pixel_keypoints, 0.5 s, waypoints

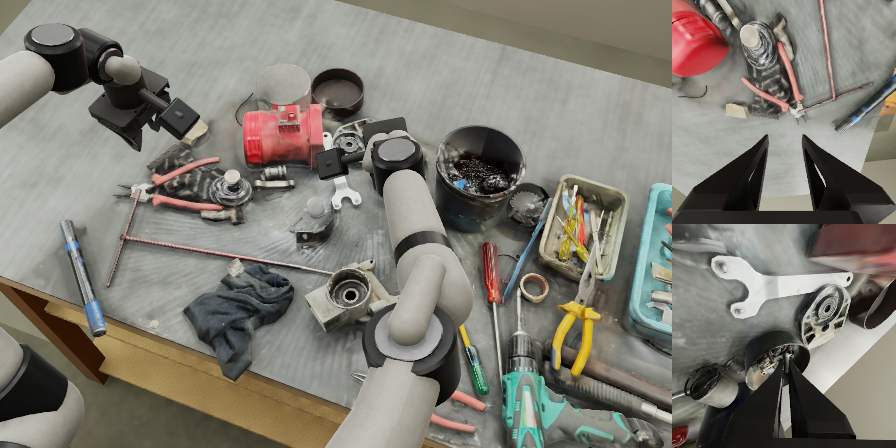R 85 -97 1103, 6 10 99, -18 -98 11, 6. L -289 -134 1025, 0 52 85, -51 74 -45, 41. Camera 947, 0 -51 -86

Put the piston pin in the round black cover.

R558394510558422510556405509 L289285500296390499323346501
